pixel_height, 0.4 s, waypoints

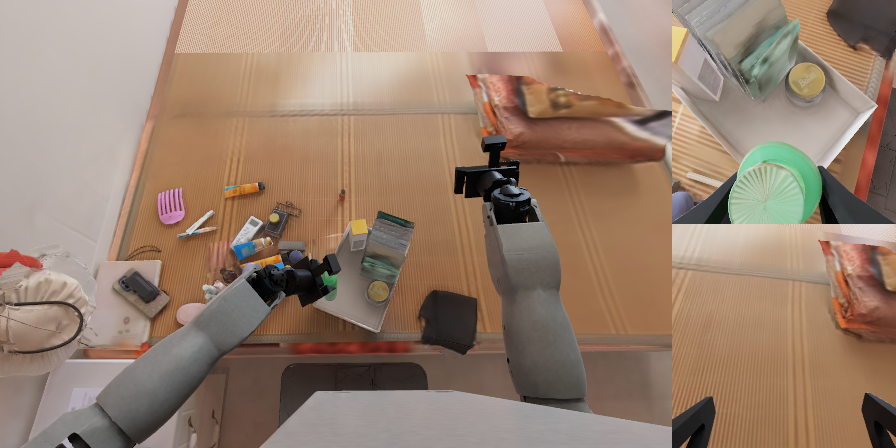R 347 687 451, 8 58 81, 99 -15 1, 89. L -23 843 213, 59 78 22, 36 -1 -93, 46. Base. Camera 1077, 0 91 40, 100 0 0

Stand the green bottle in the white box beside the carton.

R478169390500500500500 L341254230500497500483 B500500502
